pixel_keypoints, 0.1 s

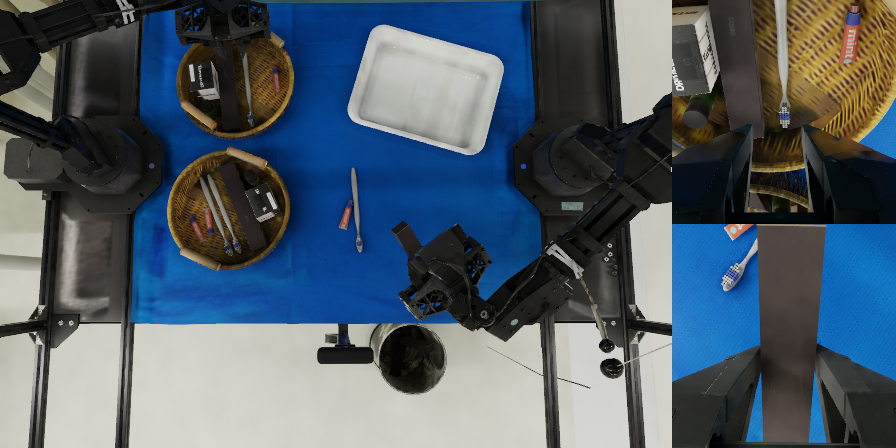R 145 58 803, -37 -36 86, 78 -62 8, 26. L -189 -319 847, -1 12 99, 100 -9 2, 25. Camera 958, 1 -12 -99

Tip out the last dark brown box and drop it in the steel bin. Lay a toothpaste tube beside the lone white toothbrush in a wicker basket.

R634633497585585497593574494 L381183500411238500383241500
